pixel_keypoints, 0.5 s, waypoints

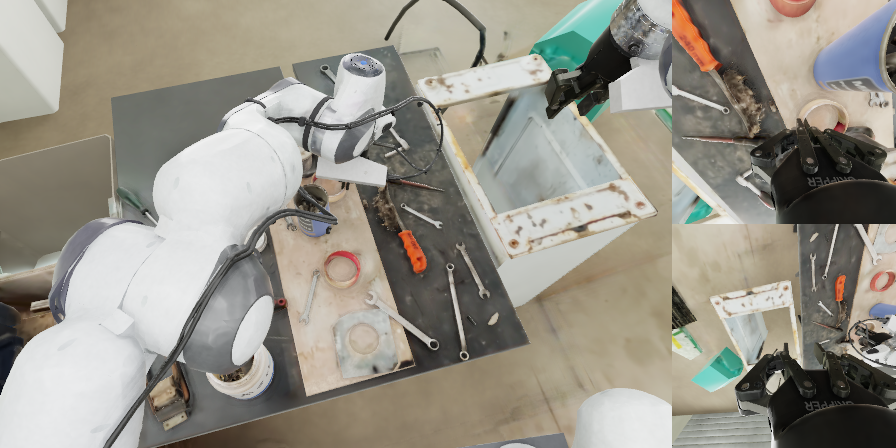R 376 -185 669, -1 30 95, -99 11 -5, 49. L 23 -93 962, -5 48 88, -99 -14 1, 4. Camera 843, 0 -46 -89

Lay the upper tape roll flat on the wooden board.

R779254500749327500712333500 L515393512510439512517440512
